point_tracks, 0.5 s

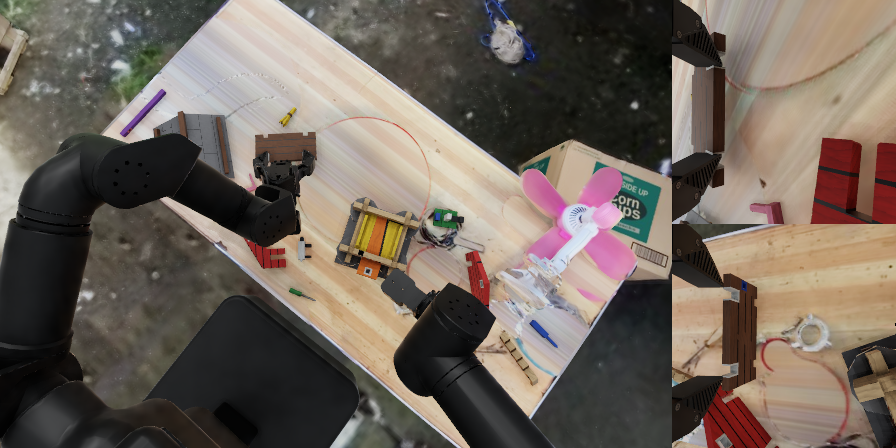R 227 224 845, 20 34 92, 65 -75 14, 91. L -124 -172 1000, -2 -55 84, -100 5 0, 87. Camera 985, 0 -18 -98
0: (446.8, 324.1, 0.735)
1: (427.6, 351.5, 0.837)
2: (459.9, 310.2, 0.852)
10: (281.7, 176.7, 0.900)
11: (264.5, 156.1, 1.000)
12: (307.5, 153.9, 1.000)

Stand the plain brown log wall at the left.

0: (446.7, 324.1, 0.735)
1: (427.6, 351.5, 0.837)
2: (459.9, 310.0, 0.852)
10: (293.1, 174.0, 0.827)
11: (286.6, 167.5, 0.944)
12: (313.5, 159.2, 0.936)
